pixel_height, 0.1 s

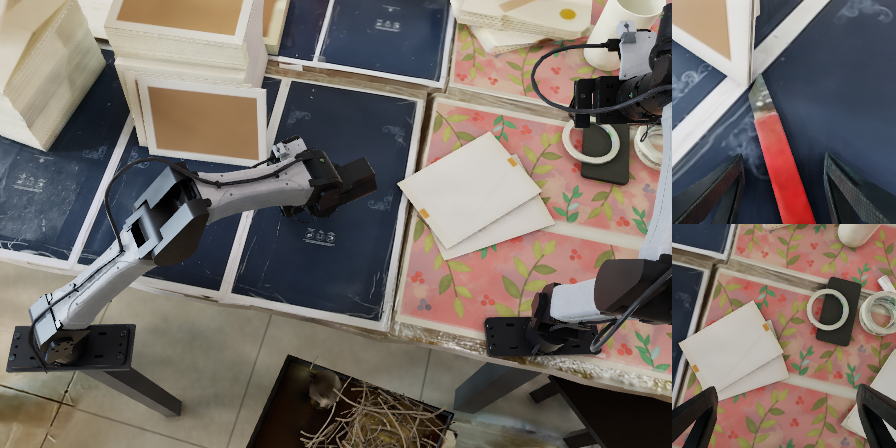R 419 718 538, 0 88 48, 100 -2 4, 98. L -71 1012 567, -31 75 58, 88 0 47, 58. Camera 1026, 1 90 43, 100 -1 0

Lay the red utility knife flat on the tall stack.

L294187010497500500498
